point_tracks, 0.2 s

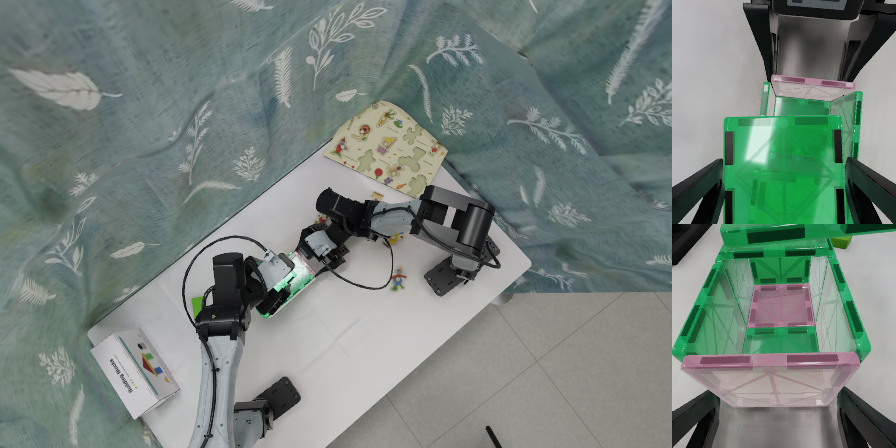R -67 93 1048, -66 65 38, -65 -74 14, 77. L -142 120 959, 33 -22 92, 74 67 -10, 77. Camera 1091, 0 -16 -99
0: (341.0, 230.2, 1.002)
1: (321.8, 275.5, 1.041)
2: (297.1, 246.4, 1.055)
10: (246.7, 295.8, 0.849)
11: (289.3, 290.5, 0.954)
12: (259.1, 261.8, 0.964)

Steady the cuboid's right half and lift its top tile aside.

0: (340.9, 230.1, 1.002)
1: (321.0, 274.5, 1.042)
2: (297.8, 247.3, 1.054)
10: (227.0, 295.0, 0.829)
11: (271.0, 282.1, 0.935)
12: (239.2, 258.0, 0.940)
